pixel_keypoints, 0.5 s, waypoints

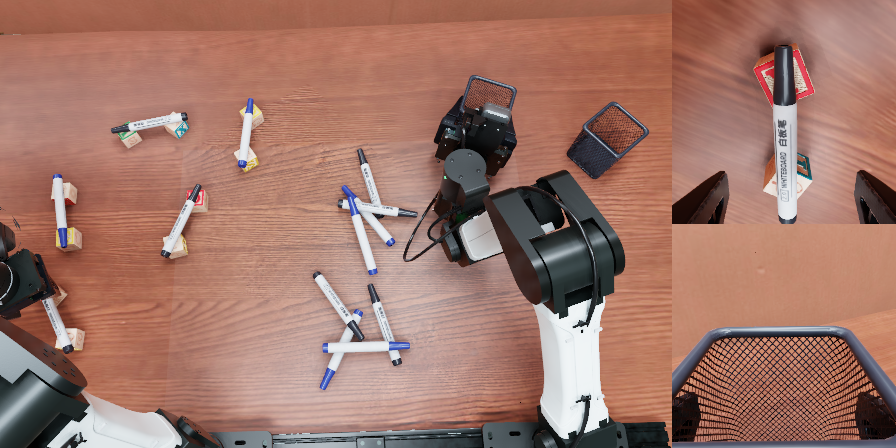R 240 -181 919, 34 -86 39, 94 33 -10, 74. L -445 113 827, 4 35 94, 87 -47 14, 58. Camera 896, -3 -35 -94

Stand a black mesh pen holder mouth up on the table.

R621441530615340527666363523 L152584501225597500178634501
